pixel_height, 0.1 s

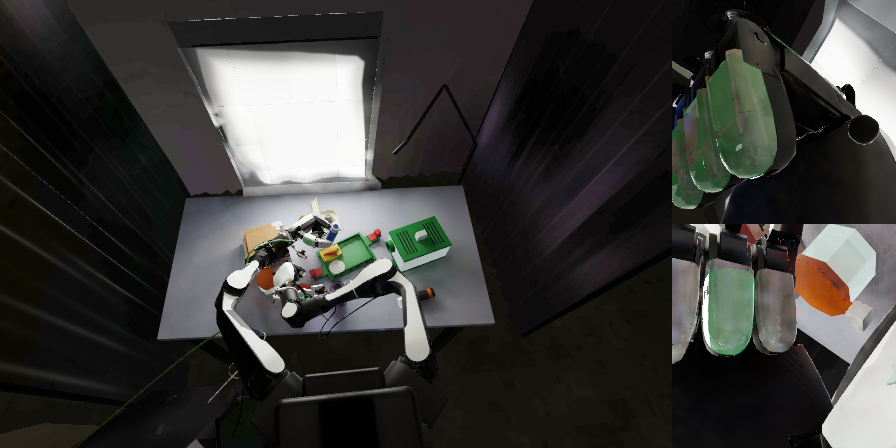R -159 1211 460, -15 99 -5, 46 2 -89, 74, tips 45 120 72, 47 22 77, 23 73 8, 36 71 -7, 49 71 -22. L -46 1137 616, 89 -33 -32, 38 13 92, 29, tips 28 -100 76, 28 -43 79, 18 -73 13, 35 -70 1, 50 -70 -13. Camera 1280, -2 86 51, 100 2 0

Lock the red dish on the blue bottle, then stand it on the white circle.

R299288062499500499506t500499500i500501500 L331238144500500500471t500500500
